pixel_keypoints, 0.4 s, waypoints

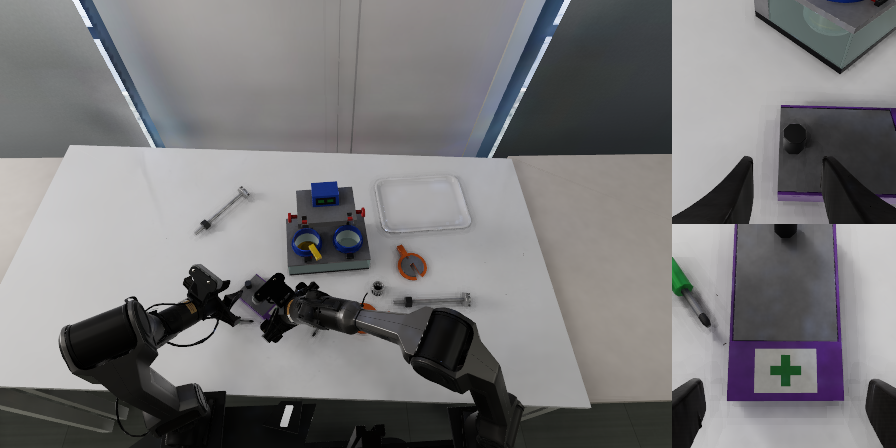R -127 208 951, -39 21 89, 63 -65 43, 92. L -249 159 965, 49 -22 84, 79 52 -32, 40. Camera 960, 1 -55 -84

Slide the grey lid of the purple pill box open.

R463628500430658498464603502 L365624512410604510396585509
